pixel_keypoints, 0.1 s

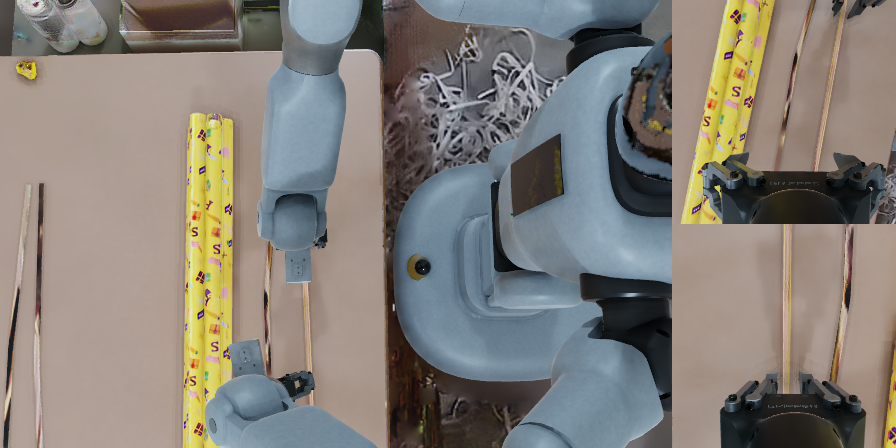R -62 38 1360, -1 16 99, -100 5 -2, 24. L -107 260 1200, -2 8 100, 98 -22 4, 101. Camera 1361, 0 -17 -99

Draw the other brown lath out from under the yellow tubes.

R465518500481531500454533500 L430756500473727500398753500
